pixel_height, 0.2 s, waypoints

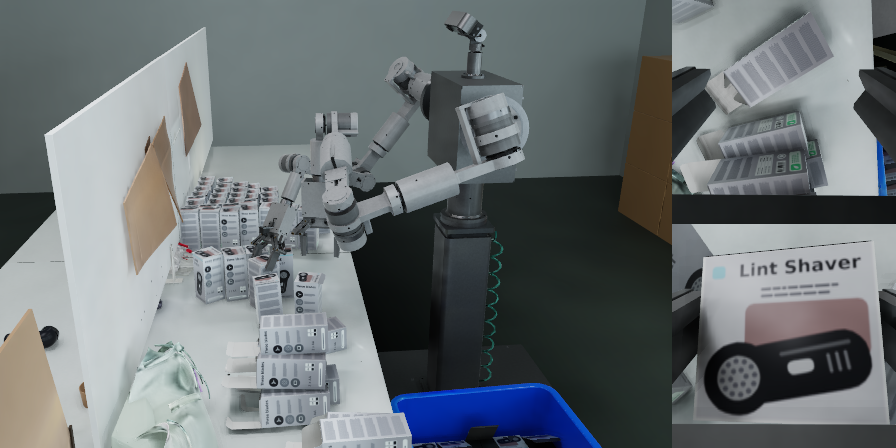R -229 799 1806, -36 81 -46, -63 15 76, 74. L -41 663 1583, 0 100 0, 99 0 -14, 73. Camera 935, 0 34 94, 100 0 0

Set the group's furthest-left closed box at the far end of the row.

R260267136500500499495 L320255271500501500501
